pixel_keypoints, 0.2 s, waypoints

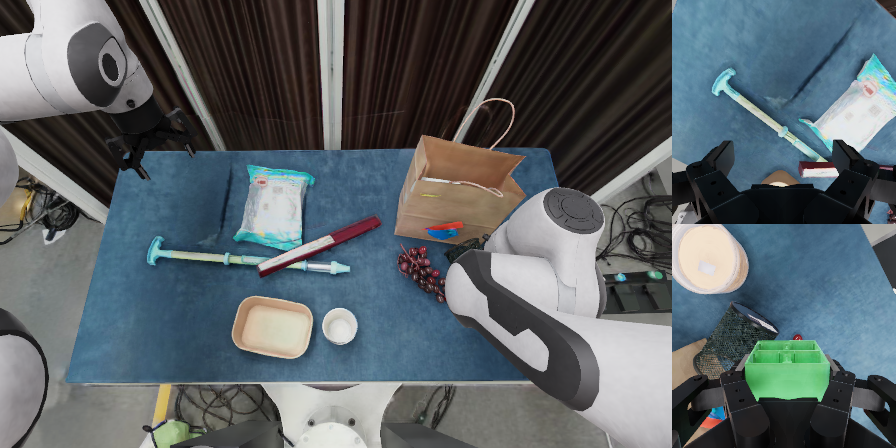R 282 112 745, 0 40 92, -56 76 -33, 59. L -325 -116 727, 8 57 82, 81 -51 28, 85. Camera 872, -1 -41 -91

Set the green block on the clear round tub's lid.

R688553499666567492656596504 L303337500359393500309430500
